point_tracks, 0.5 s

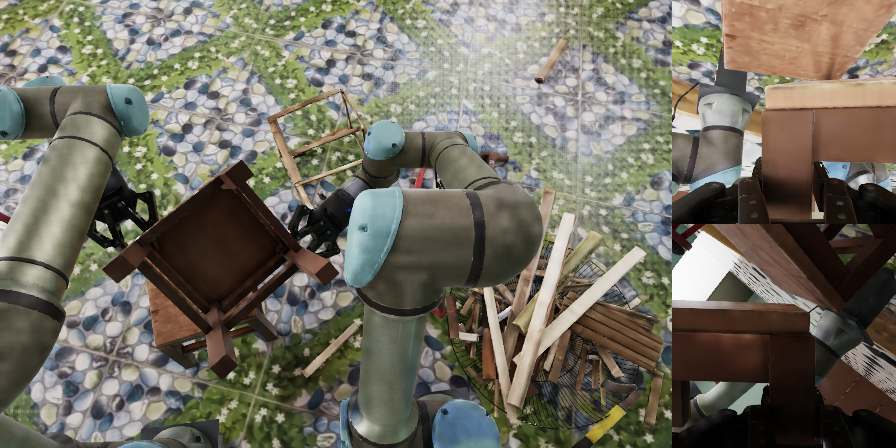R -92 65 877, -69 66 -29, 57 75 35, 31. L -354 48 782, 44 87 22, 86 -48 17, 39. Camera 1187, 0 -40 -91
0: (332.0, 217.5, 0.911)
1: (283.6, 246.7, 0.868)
2: (298.8, 264.8, 0.886)
10: (105.9, 192.3, 0.756)
11: (157.6, 242.5, 0.787)
12: (127.6, 258.2, 0.777)

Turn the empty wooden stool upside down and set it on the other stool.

0: (323.6, 224.7, 0.914)
1: (278.7, 258.0, 0.873)
2: (284.9, 265.4, 0.877)
10: (101.2, 196.7, 0.797)
11: (138.7, 250.3, 0.805)
12: (128.6, 255.5, 0.801)
